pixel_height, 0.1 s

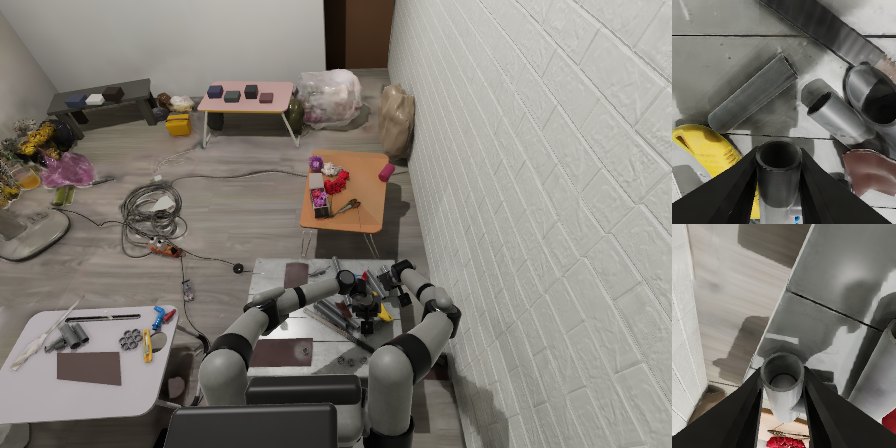R 209 1166 649, 3 93 37, -93 17 -34, 30. L 96 1143 496, 4 100 -4, -100 5 4, 30. Camera 1183, -1 77 63, 100 1 0

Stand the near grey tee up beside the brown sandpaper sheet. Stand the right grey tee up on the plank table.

R389279049499504506488 L353306087481496482489
